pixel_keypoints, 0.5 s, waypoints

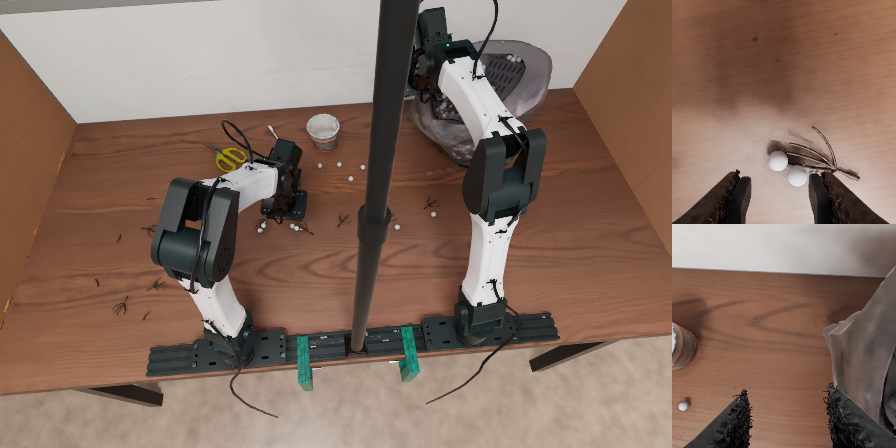R 171 -331 913, -10 -17 98, 98 -17 7, 33. L -115 -26 969, 7 28 96, 99 9 -9, 27. Camera 879, -2 -51 -86

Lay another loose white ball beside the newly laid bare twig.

R533325536509346528525337533 L380454492400476500380490482
